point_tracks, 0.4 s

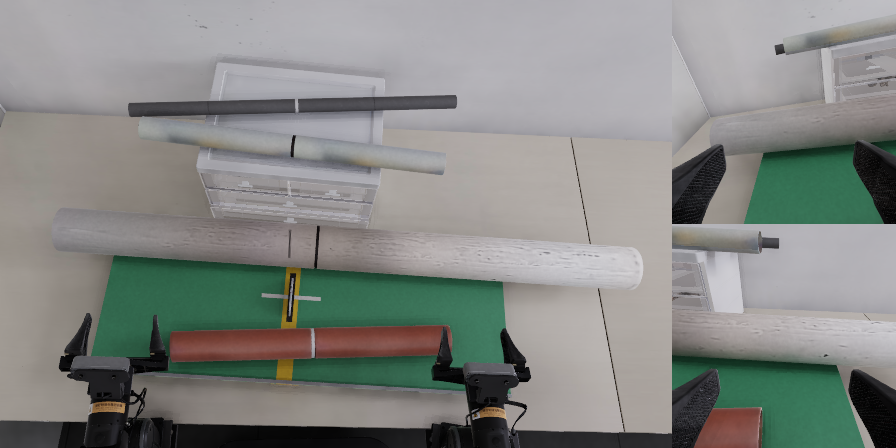R 246 199 954, 1 -79 61, 100 2 1, 99. L -360 166 902, -7 -85 52, 97 5 22, 99. Camera 1124, 6 -39 -92
0: (485.4, 403.2, 0.881)
1: (441.1, 335.3, 0.953)
2: (507.9, 336.6, 0.954)
10: (111.5, 395.0, 0.840)
11: (159.1, 323.0, 0.915)
12: (83.8, 322.0, 0.889)

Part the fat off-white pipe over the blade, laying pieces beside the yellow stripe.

0: (490.5, 395.4, 0.861)
1: (443.8, 333.4, 0.951)
2: (512.8, 329.2, 0.937)
10: (108.5, 386.3, 0.821)
11: (160.2, 321.3, 0.915)
12: (84.8, 312.7, 0.878)
